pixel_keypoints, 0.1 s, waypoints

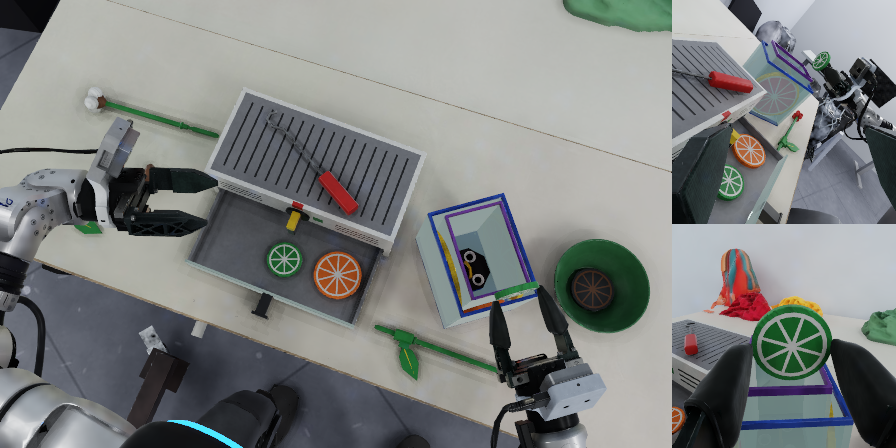R 191 81 657, -25 -96 9, 97 -25 8, 45. L -145 -24 686, 100 3 3, 1 57 -82, 75. Camera 827, 0 -26 -96

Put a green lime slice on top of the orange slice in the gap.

R713789497653629498706607497 L256463500360506497375433503
